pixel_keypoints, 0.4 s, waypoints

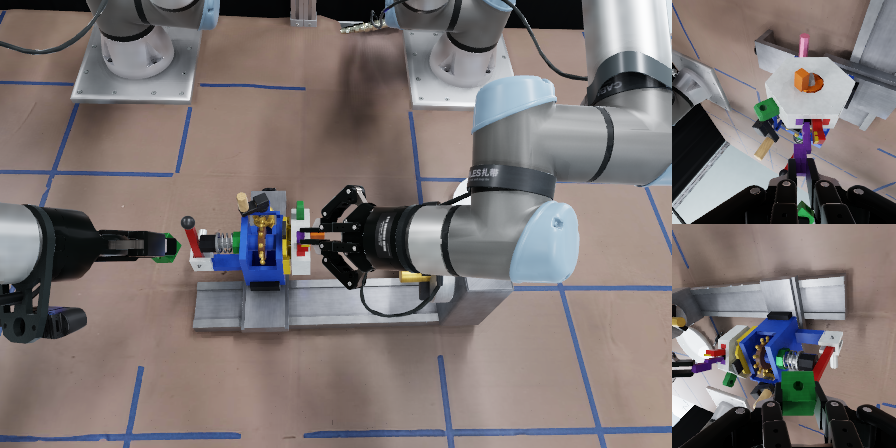R -226 30 606, 44 6 90, -90 5 44, 29. L -34 16 639, -75 0 66, 1 100 2, 11. Camera 792, 5 -49 -87

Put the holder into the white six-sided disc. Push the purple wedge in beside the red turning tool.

R236532499329535509319536489 L547522512475530511475508511
